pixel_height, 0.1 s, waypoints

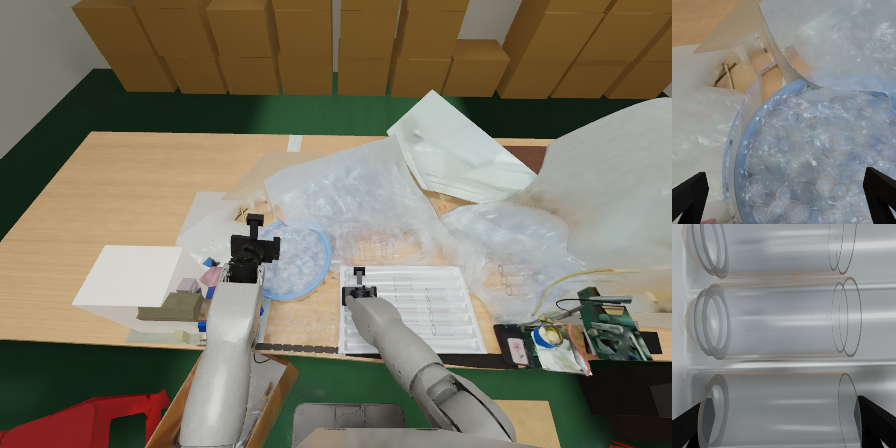R 89 1025 367, 6 91 41, 100 -5 -3, 80. L -234 724 432, -9 63 77, 99 15 0, 89. Base. Camera 1064, 0 83 56, 100 0 0

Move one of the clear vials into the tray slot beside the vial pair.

R359290079500501499501 B500500500
